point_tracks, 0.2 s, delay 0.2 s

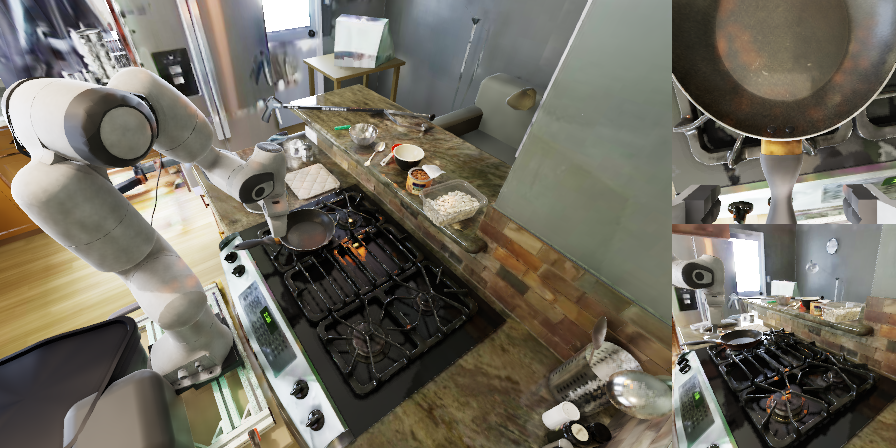R -210 5 1006, -12 74 66, 39 65 -65, 69. Camera 872, 0 -71 -71
0: (270.8, 196.2, 0.926)
1: (268.0, 216.9, 1.035)
2: (275.0, 234.8, 0.977)

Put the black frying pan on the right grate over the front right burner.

0: (270.6, 196.4, 0.929)
1: (267.7, 216.9, 1.038)
2: (274.7, 235.0, 0.979)
